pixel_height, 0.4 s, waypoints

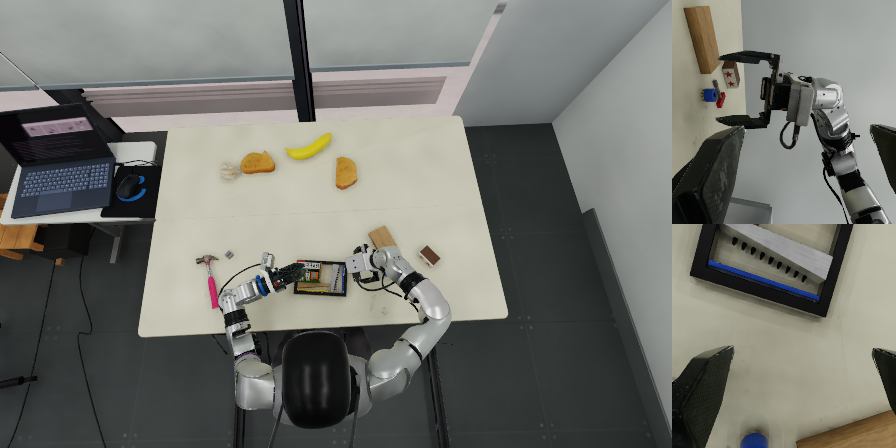R 70 1031 240, -45 89 4, -21 -15 97, 81. L -96 935 210, 91 -1 41, -1 -100 0, 73. Camera 1104, 0 94 35, 100 0 0

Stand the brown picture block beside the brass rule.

R386263074518485449501 L303269168500500500501
